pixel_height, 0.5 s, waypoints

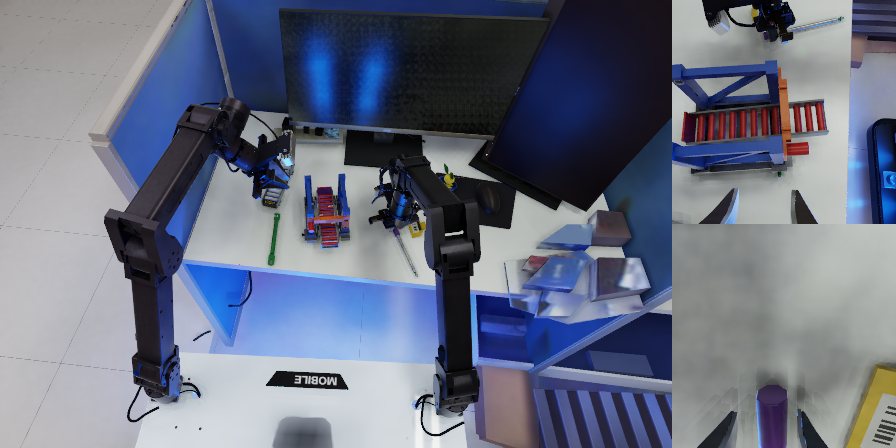R 189 922 609, -1 100 2, 95 0 31, 27. L -97 702 587, 69 73 4, 1 4 -100, 24. Camera 946, 2 83 56, 100 -3 0

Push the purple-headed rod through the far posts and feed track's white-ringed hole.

R395229016500500500473 L285181243500500500501
